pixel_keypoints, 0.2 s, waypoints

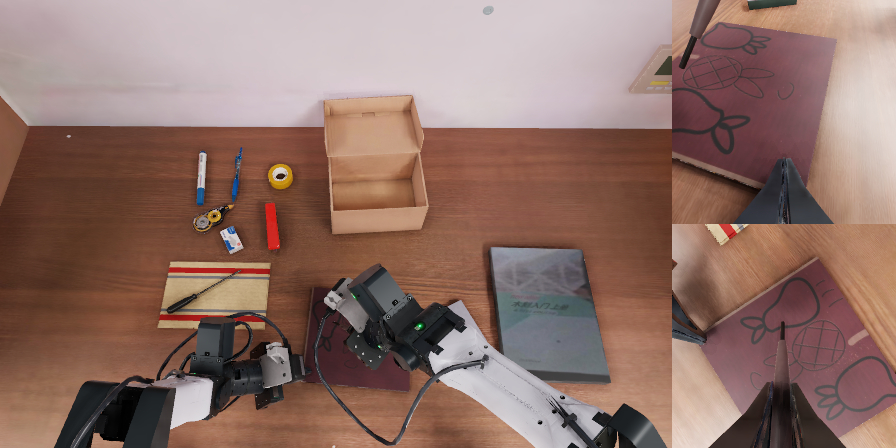R 37 183 824, -35 20 92, 62 -68 38, 11. L -56 268 871, 85 8 52, 20 87 -45, 0. Camera 921, -2 -46 -89

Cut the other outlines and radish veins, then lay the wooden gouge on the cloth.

R525664508500668515508656508 L407729500470728500468712500
